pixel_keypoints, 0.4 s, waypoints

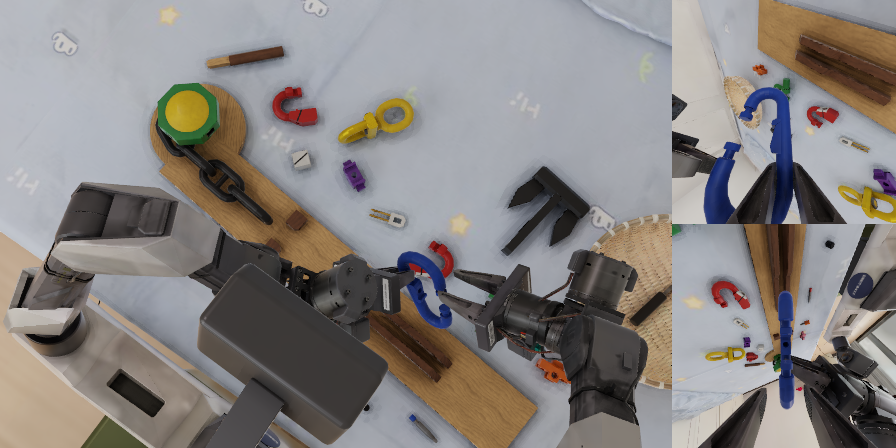R 153 81 948, -76 -29 58, -61 64 -47, 36. L 90 69 996, 73 -17 66, -68 -14 72, 16. Camera 1190, 0 -18 -98

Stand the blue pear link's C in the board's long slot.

R686638513615569511594607514 L502606500560574494572577506
